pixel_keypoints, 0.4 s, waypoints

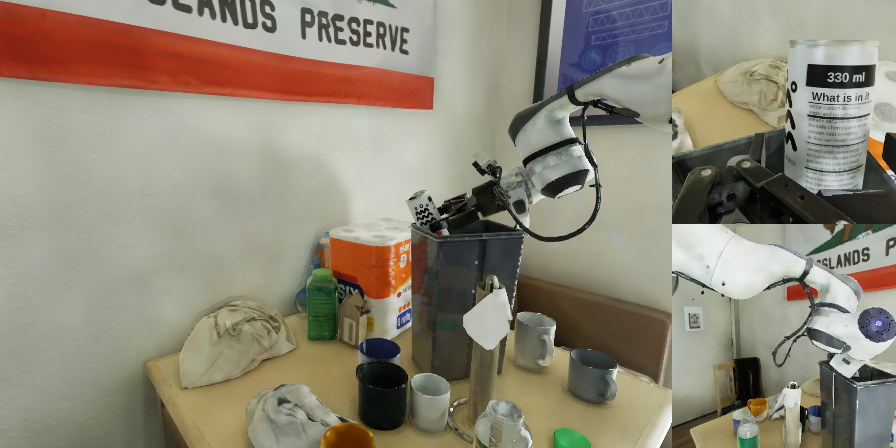R 216 -4 885, -88 36 30, 18 -32 93, 88. Camera 538, 0 -98 -20

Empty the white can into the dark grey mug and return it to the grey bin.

R644467498594508497592486498
